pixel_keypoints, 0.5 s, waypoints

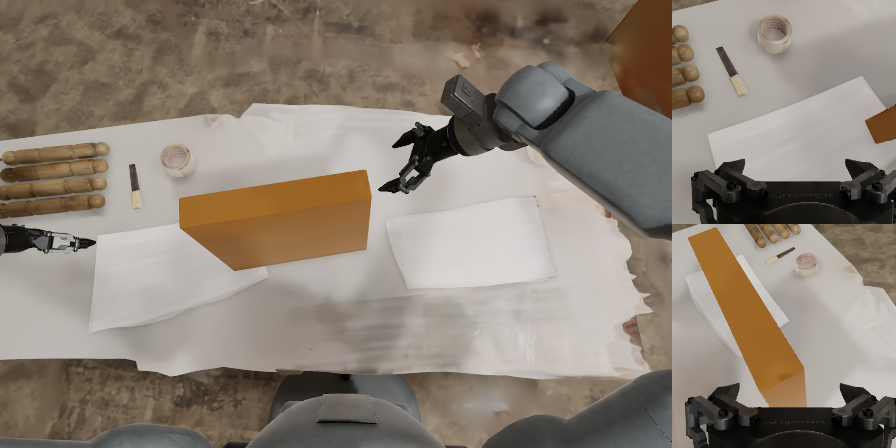R 95 -107 765, -58 18 80, 31 -85 42, 101. L -554 29 848, 16 1 99, 97 17 -16, 102. Camera 1124, -2 -34 -94

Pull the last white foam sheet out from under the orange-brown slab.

R482403516442486498444399495 L207565697269562681220563664
